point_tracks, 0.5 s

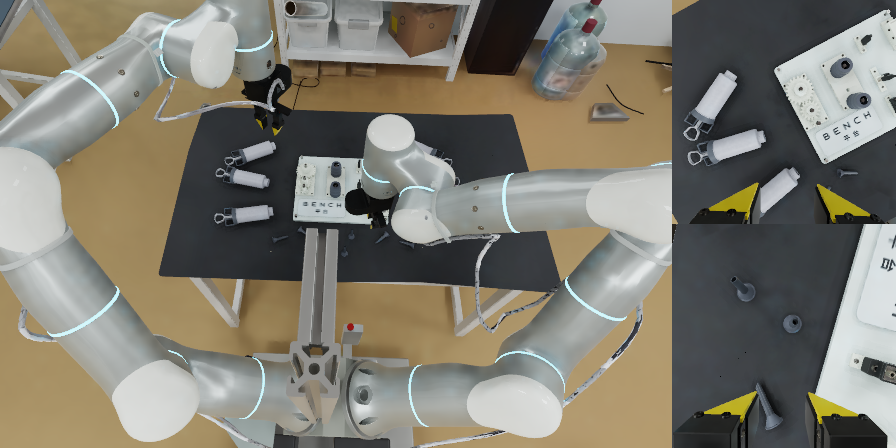R 107 -9 1090, -2 49 87, -22 -85 48, 29. L -170 -250 983, -2 49 87, 85 47 -24, 34. Camera 1034, 3 -49 -87
0: (378.5, 197.7, 0.986)
1: (375.7, 228.2, 1.078)
2: (371.2, 213.6, 1.102)
10: (263.6, 90.4, 0.878)
11: (278.7, 131.7, 0.976)
12: (261.9, 123.2, 0.990)

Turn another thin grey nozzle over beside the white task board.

0: (392.0, 196.6, 0.982)
1: (390.5, 226.6, 1.076)
2: (380.5, 213.5, 1.096)
10: (255.9, 85.8, 0.874)
11: (272.0, 127.7, 0.972)
12: (255.0, 119.2, 0.985)
